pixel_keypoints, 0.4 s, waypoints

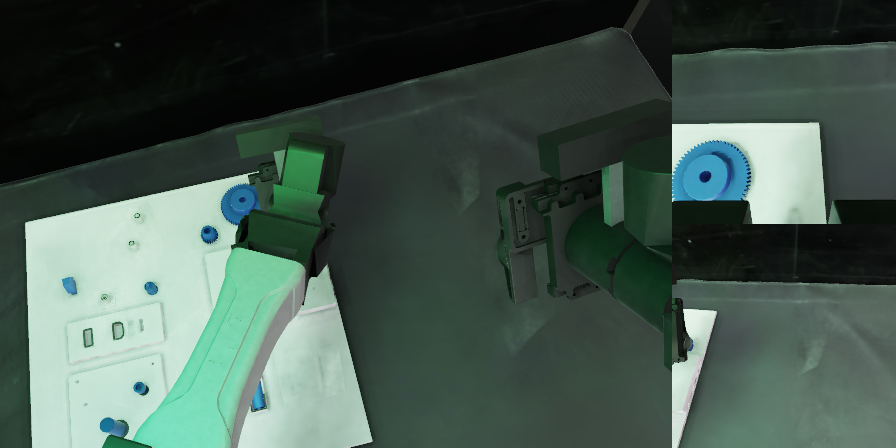R 186 17 563, -23 -37 90, 95 -30 12, 73. L -56 -6 804, -16 -30 94, 97 -21 10, 9. Camera 757, -2 -42 -91

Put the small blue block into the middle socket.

R789623501656552501748505501 L439532439440477446425482447
